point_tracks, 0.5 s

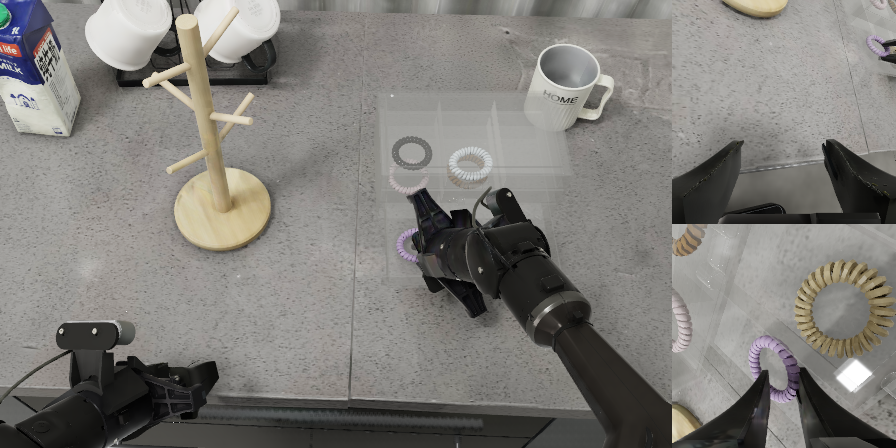R 115 35 857, -21 3 98, 45 89 7, 21. L -164 163 745, 46 -16 87, 87 -12 -48, 55. Camera 793, 0 -50 -87
0: (467.0, 253.9, 0.740)
1: (421.5, 237.8, 0.856)
2: (435.9, 266.7, 0.859)
10: (100.8, 420.3, 0.640)
11: (211.9, 373.9, 0.727)
12: (158.4, 374.9, 0.763)

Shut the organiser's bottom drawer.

0: (480.1, 261.8, 0.702)
1: (432.8, 240.7, 0.818)
2: (453.5, 267.8, 0.822)
10: (106.4, 417.9, 0.648)
11: (215.2, 375.4, 0.737)
12: (161.3, 377.6, 0.772)
